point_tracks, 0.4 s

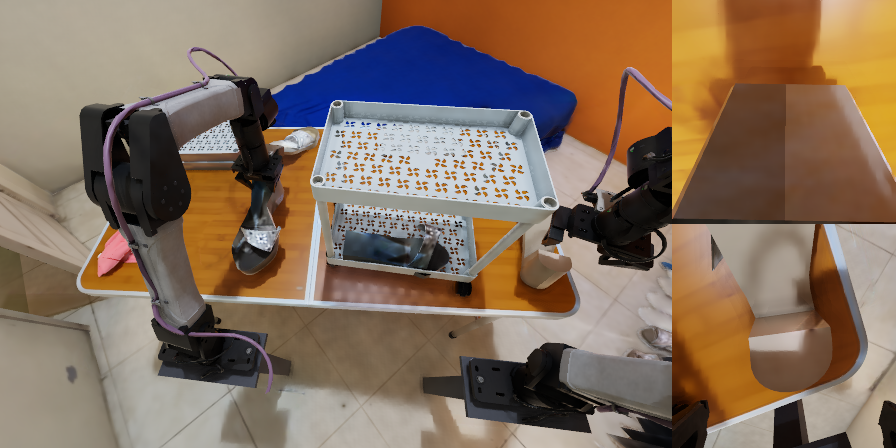R 453 49 507, 12 46 88, 88 36 -31, 89. L -178 -86 673, 2 62 78, 98 15 -14, 44. Camera 620, -5 -50 -86
0: (628.4, 219.5, 0.401)
1: (542.8, 238.8, 0.523)
2: (609.0, 261.1, 0.490)
10: (253.2, 150.1, 0.579)
11: (277.6, 191.6, 0.669)
12: (253.7, 188.3, 0.678)

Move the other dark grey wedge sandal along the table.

0: (628.2, 219.6, 0.401)
1: (542.4, 238.9, 0.523)
2: (609.3, 261.3, 0.490)
10: (246.6, 145.8, 0.551)
11: (263.7, 189.5, 0.641)
12: (255.9, 188.4, 0.644)
